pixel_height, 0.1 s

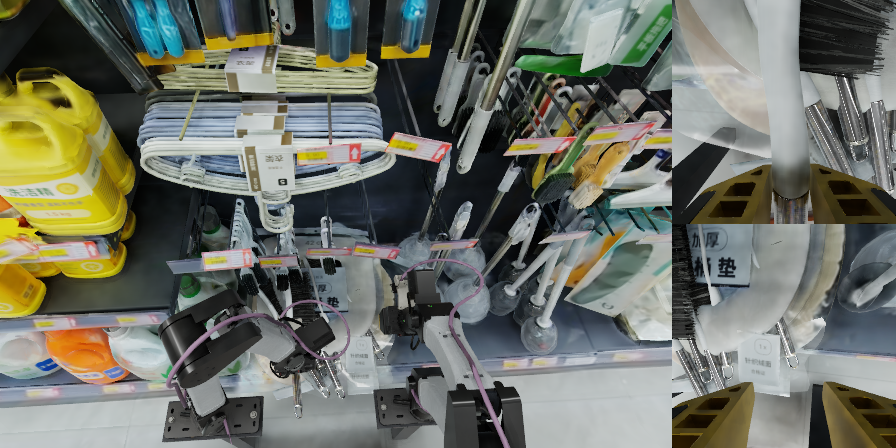R 150 933 360, -22 92 33, 97 19 12, 43. L -102 1028 289, -4 98 18, 99 1 15, 21. Camera 1245, 0 82 57, 100 0 0

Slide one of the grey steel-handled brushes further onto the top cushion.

R383322242501492473501 L289360233507495492479
